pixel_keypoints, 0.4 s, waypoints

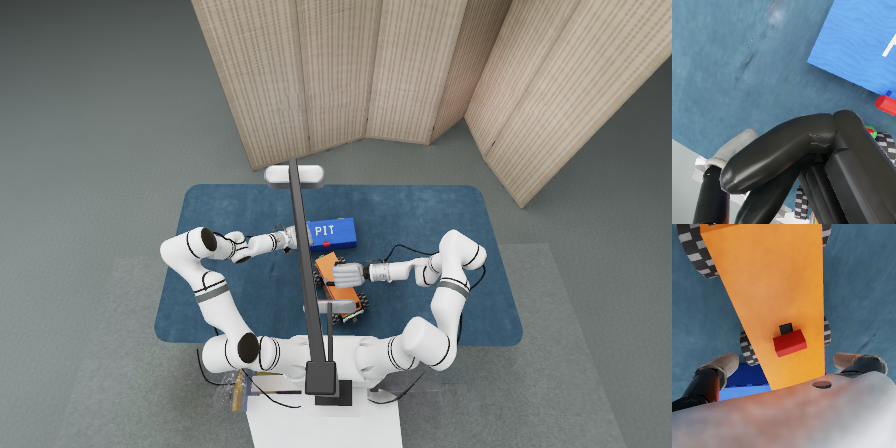R 14 192 1170, -24 22 95, -95 15 -27, 89, tips -5 71 145, -12 150 153, -14 79 81, -30 80 71, -46 83 61. L -148 91 1204, -16 55 82, 86 -33 39, 50, tips 2 84 132, 20 130 150, 18 80 81, 34 81 71, 54 79 71. Camera 1288, -1 -48 -88

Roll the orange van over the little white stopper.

R511591495517573496488595500t500500500i500500500l500500500 L463511500470530502452542498t500500500i500499500r500500500l500500500
